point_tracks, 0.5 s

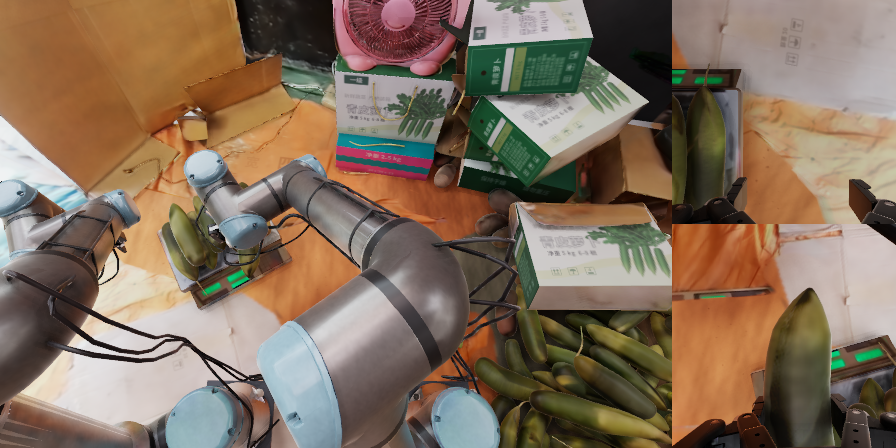R -233 38 934, 2 46 89, -95 28 -12, 57. L -598 90 941, 2 45 89, -86 47 -21, 87. Camera 1126, -2 -45 -89
0: (233.7, 216.6, 0.827)
1: (261.0, 234.4, 0.938)
2: (231.7, 242.8, 0.929)
10: (77.2, 239.3, 0.834)
11: (87.1, 268.2, 0.930)
12: (127.7, 248.3, 0.953)

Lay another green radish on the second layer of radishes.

0: (164.4, 188.0, 0.861)
1: (190.9, 209.2, 0.972)
2: (177.7, 215.4, 0.964)
10: (43.3, 257.4, 0.814)
11: (57.0, 285.2, 0.910)
12: (99.3, 264.3, 0.932)
